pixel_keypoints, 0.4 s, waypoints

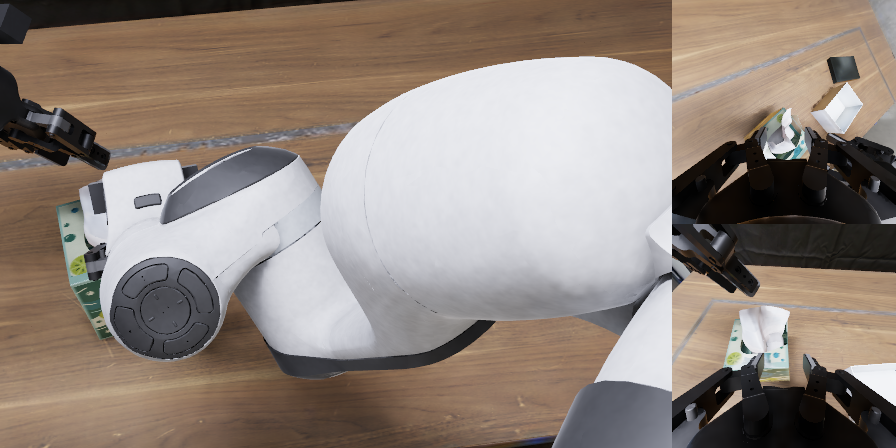R -181 17 842, -22 -11 97, 96 -19 20, 51. L -268 -72 842, 46 32 83, 85 11 -52, 51. Camera 879, 0 -56 -83

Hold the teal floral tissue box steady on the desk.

R314555496281534497345510495 L149335503266410505221408501
